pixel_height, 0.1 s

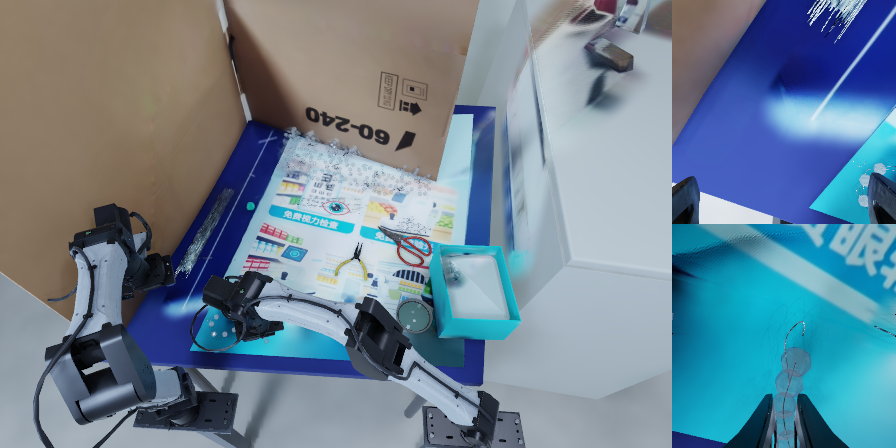R -161 941 342, -4 99 10, 97 1 25, 12. L -403 837 403, -6 99 14, 93 0 36, 84. Camera 972, 1 82 57, 100 -1 0

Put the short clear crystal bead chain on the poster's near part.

R264332014499500497494 L151287134500500500501
